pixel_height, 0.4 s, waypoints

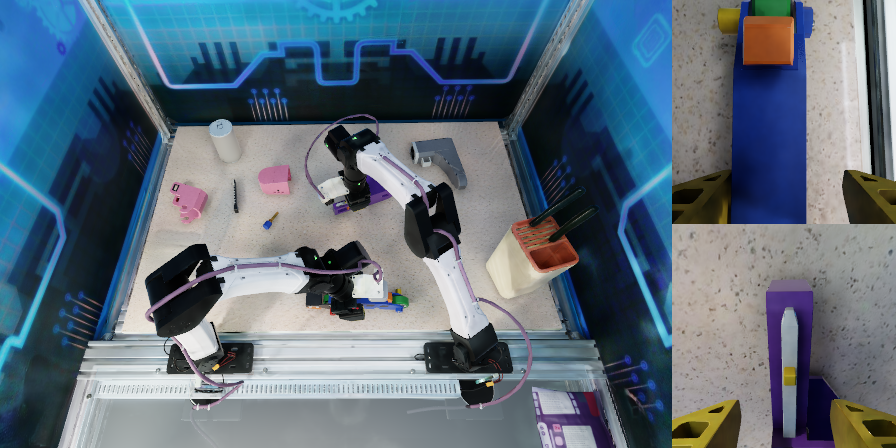R 32 880 582, -3 99 10, -37 -10 92, 44. L 46 894 290, 47 88 -4, -3 -3 -100, 54. Camera 951, -1 87 49, 100 2 0

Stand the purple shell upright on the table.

R351196081502502502501 L359292101504500493501
